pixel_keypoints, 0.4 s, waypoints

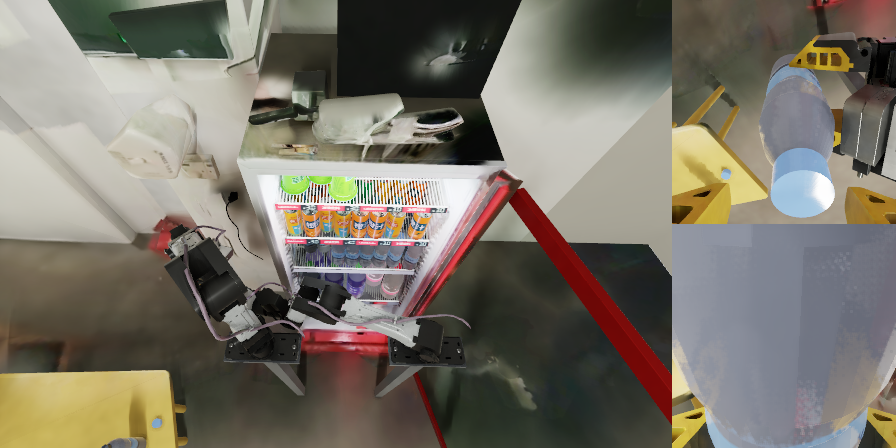R -358 277 1112, -96 -4 28, 19 -82 54, 54. L -367 182 984, -1 54 84, 97 21 -12, 49. Camera 1419, 0 -55 -84

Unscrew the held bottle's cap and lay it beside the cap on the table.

R429624501397625511400611492 L373571516397599512374592514
